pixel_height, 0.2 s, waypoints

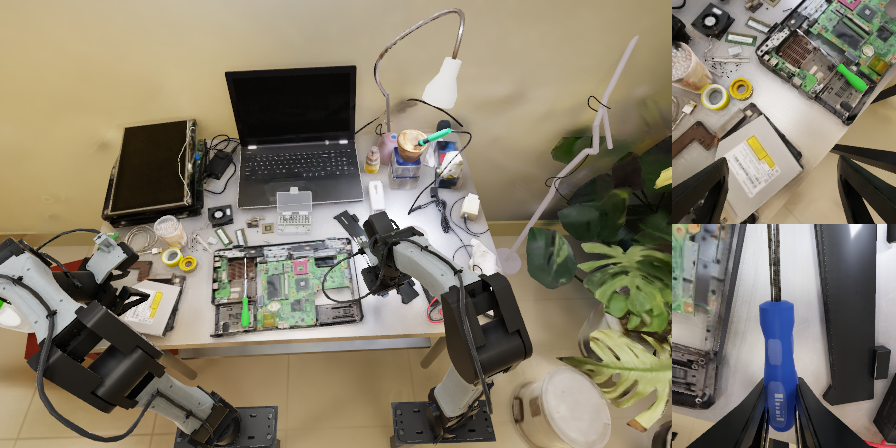R 115 851 384, -4 99 10, 91 0 41, 20. L -419 710 323, 40 82 41, 73 -2 -68, 77. Camera 904, 0 83 56, 100 0 0

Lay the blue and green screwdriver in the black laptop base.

R382283064505500500480 L133285194500500500501
